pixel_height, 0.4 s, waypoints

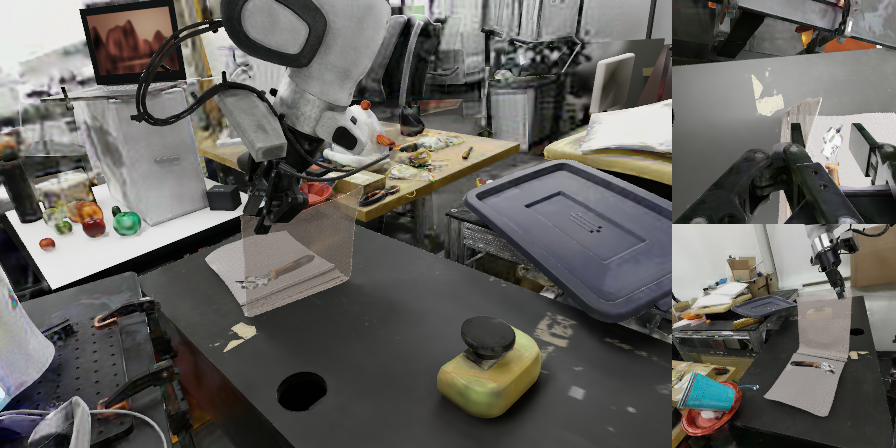R -141 257 582, -52 84 12, -47 -41 79, 40. Camera 477, -4 43 90, 100 9 0

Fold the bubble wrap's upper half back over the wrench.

R249200232474499483500
